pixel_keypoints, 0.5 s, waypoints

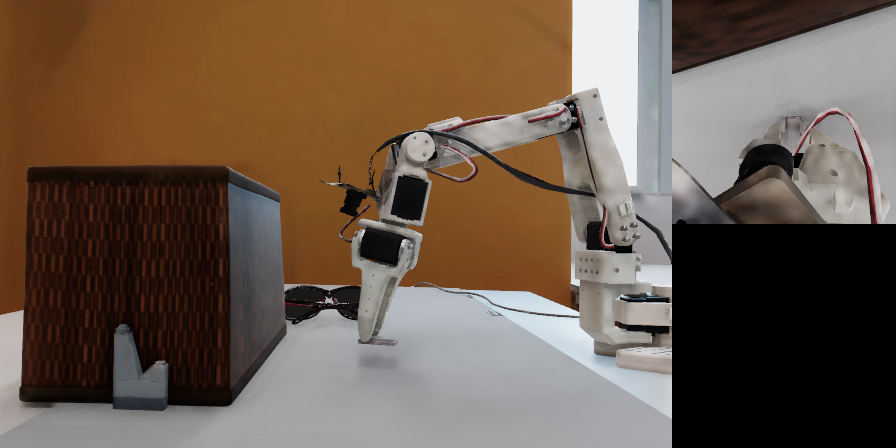R 28 87 491, -21 98 -4, 30 10 95, 14. Camera 112, 2 -100 1

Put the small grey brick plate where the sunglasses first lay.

R545475509510685499527677522
